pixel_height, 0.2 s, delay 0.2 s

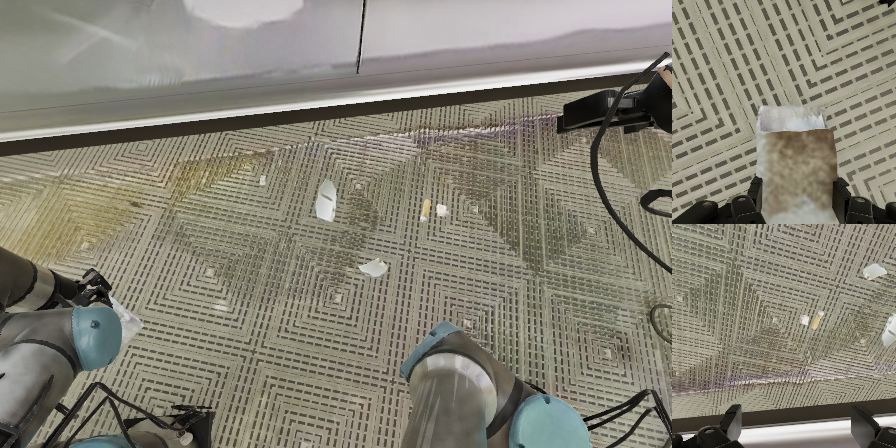R 351 369 328, -4 89 46, -100 -2 -5, 88. L -446 742 155, 0 100 0, -58 0 -82, 58. Camera 796, 3 90 43, 100 -4 0

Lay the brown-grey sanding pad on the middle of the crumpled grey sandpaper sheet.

L097316043500500500460
